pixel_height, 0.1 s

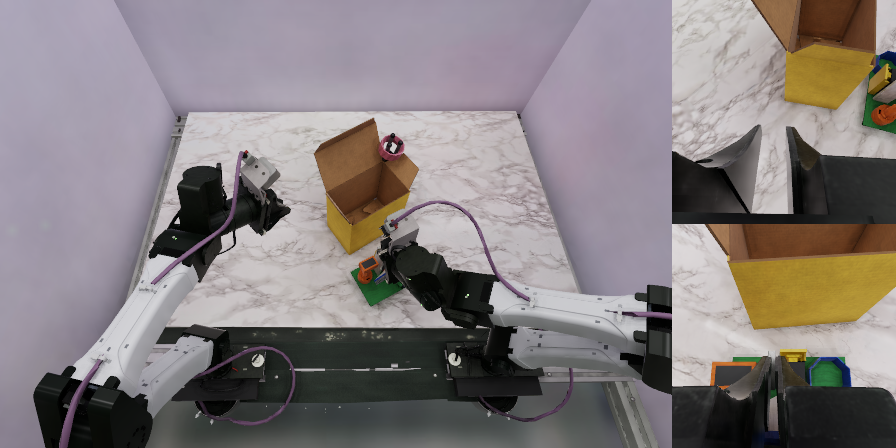R 105 703 319, -42 42 80, 88 -2 48, 6. L -111 630 392, 69 36 63, 68 -1 -74, 20. Camera 848, 0 88 48, 100 0 0

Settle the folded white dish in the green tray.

R384251137500503497494 L282205218500500500499
